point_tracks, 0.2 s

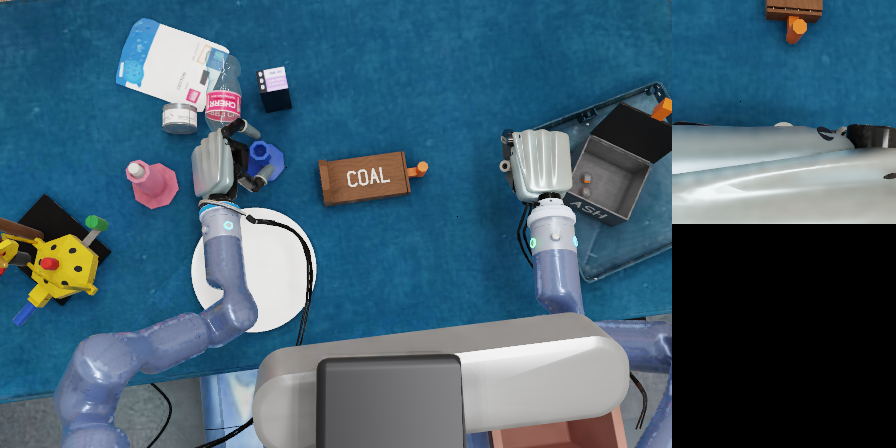R 268 -91 1022, -31 1 95, -13 -99 -3, 16, tips -32 87 128, -30 126 130, -28 83 92, -42 84 79, -72 97 92. L -123 -115 1084, 78 -26 57, -40 -90 14, 49, tips 18 74 127, 16 143 128, 15 85 84, 29 85 71, 58 99 87. Camera 1121, 0 -16 -99
0: (557.4, 157.0, 0.908)
1: (510.2, 177.0, 1.023)
2: (507.5, 154.0, 1.022)
3: (-0.032, 0.087, 0.128)
4: (-0.030, 0.126, 0.130)
5: (-0.028, 0.083, 0.092)
6: (-0.042, 0.084, 0.079)
7: (-0.072, 0.097, 0.092)
10: (195.2, 169.2, 1.015)
11: (253.0, 135.6, 1.088)
12: (269.1, 172.7, 1.079)
13: (0.018, 0.074, 0.127)
14: (0.016, 0.143, 0.128)
15: (0.015, 0.085, 0.084)
16: (0.029, 0.085, 0.071)
17: (0.058, 0.099, 0.087)

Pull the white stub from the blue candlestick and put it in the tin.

0: (574.6, 160.4, 0.907)
1: (528.6, 173.4, 1.023)
2: (527.1, 160.5, 1.022)
4: (-0.030, 0.126, 0.129)
10: (195.3, 169.3, 1.015)
11: (252.2, 133.8, 1.089)
12: (270.0, 174.6, 1.078)
13: (0.018, 0.075, 0.126)
